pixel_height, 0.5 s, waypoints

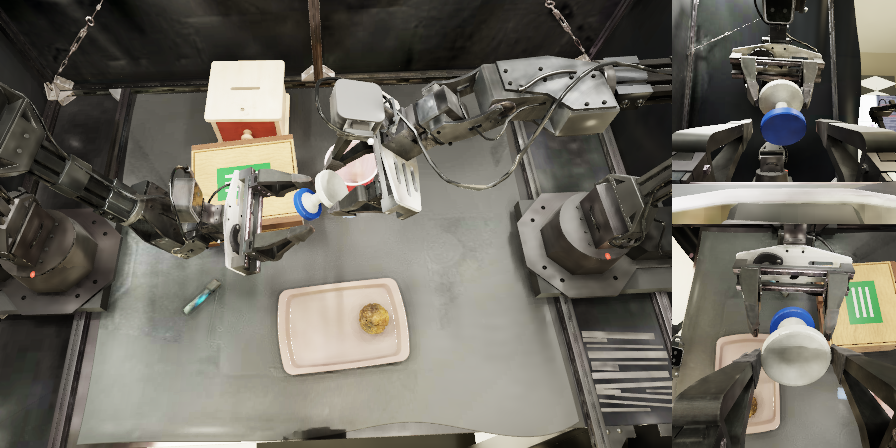R -7 501 288, -73 68 -8, -11 0 99, 53. L -44 537 284, 86 -50 1, 0 -1 -100, 62. Camera 818, -1 90 43, 100 1 0

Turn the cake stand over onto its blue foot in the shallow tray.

R354211300498498482486 L278208269500500503501
